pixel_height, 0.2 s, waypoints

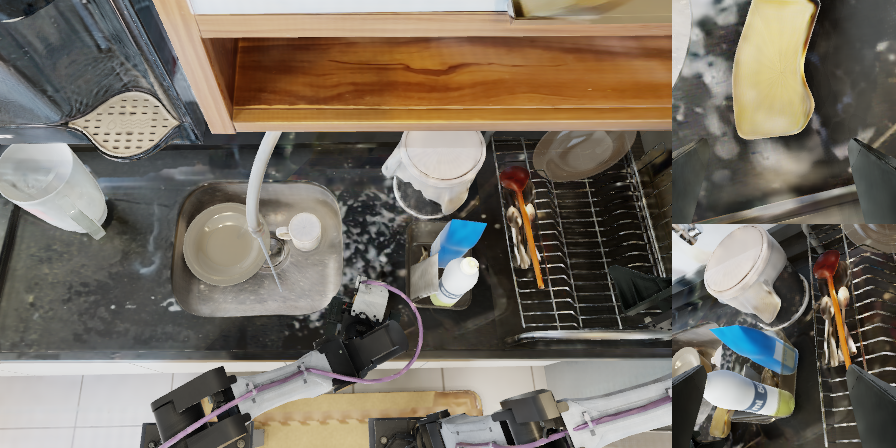R 459 748 209, -16 25 95, 85 53 1, 87. L 54 1066 192, 17 72 67, 97 0 -24, 86. Camera 1291, 0 93 36, 100 0 0

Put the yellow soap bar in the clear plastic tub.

R637275543500500500499 L359323204497502503501
